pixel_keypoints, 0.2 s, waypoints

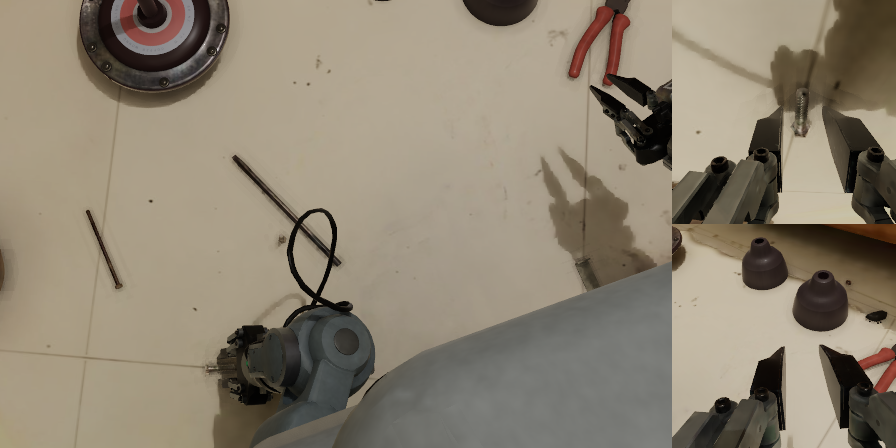R 307 -157 1039, -47 -57 68, 82 -57 10, 24. L -144 184 1163, -46 18 87, 7 98 -17, 25. Camera 1191, 0 -17 -99

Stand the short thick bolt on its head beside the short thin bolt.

R843374500751312500784278500 L424708502389739502387691501
